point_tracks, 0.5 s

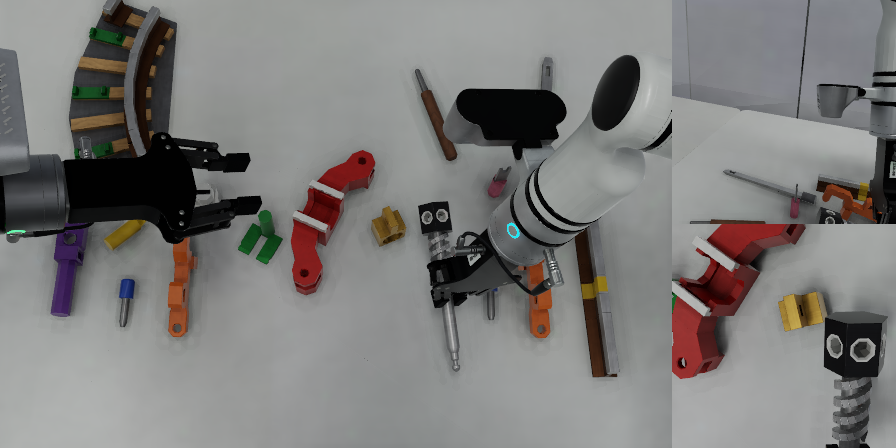R 111 69 752, -28 43 86, 94 -6 34, 12. L -81 -33 634, 89 -7 44, 27 87 -41, 35. Camera 790, 0 -35 -93
0: (507.2, 244.3, 0.649)
1: (434.3, 296.2, 0.746)
2: (463.7, 293.4, 0.757)
10: (86.4, 190.7, 0.581)
11: (244.7, 212.7, 0.623)
12: (230.5, 156.2, 0.645)

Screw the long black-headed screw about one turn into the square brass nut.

0: (516.0, 226.6, 0.639)
1: (425.4, 270.0, 0.732)
2: (440.4, 264.1, 0.743)
10: (86.6, 190.8, 0.581)
11: (244.7, 212.0, 0.623)
12: (230.9, 156.9, 0.645)
